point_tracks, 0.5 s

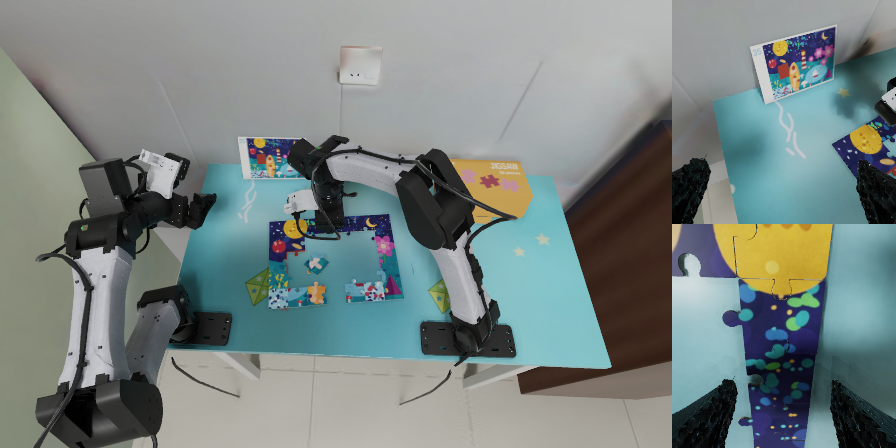R -18 -10 928, -1 48 87, -9 -87 48, 61. L -295 -68 761, 35 -36 86, 90 37 -22, 94. Camera 826, 1 -50 -87
0: (328.5, 193.4, 0.823)
1: (330.0, 234.4, 0.909)
2: (327.4, 206.4, 0.948)
10: (146.4, 210.3, 0.657)
11: (215.9, 201.1, 0.749)
12: (170.4, 181.6, 0.773)

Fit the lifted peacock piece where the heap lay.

0: (329.5, 191.8, 0.733)
1: (337.9, 234.9, 0.823)
2: (318.1, 208.1, 0.854)
10: (146.4, 210.3, 0.658)
11: (215.9, 201.1, 0.749)
12: (170.5, 181.6, 0.773)
